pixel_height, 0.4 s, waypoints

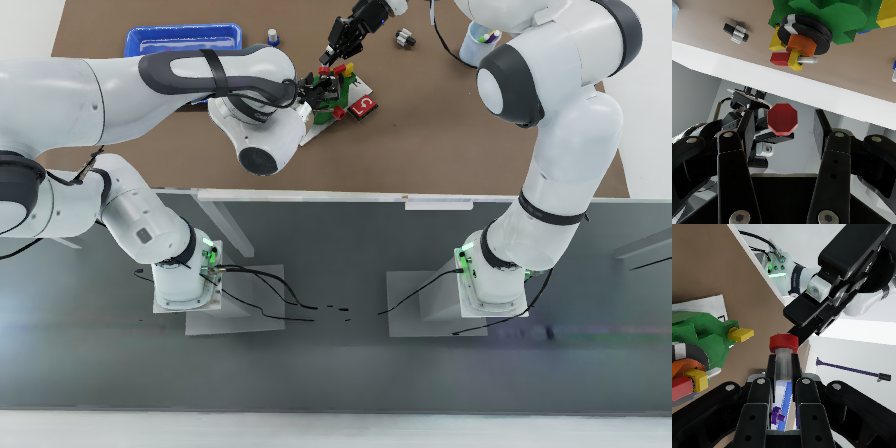R -12 801 663, -70 44 -56, -36 -90 -24, 16. L -24 804 619, 31 42 86, -93 32 18, 50. Camera 1001, 1 95 31, 100 -1 0

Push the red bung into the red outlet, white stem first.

R327060200500500500485 L323075193499500500499
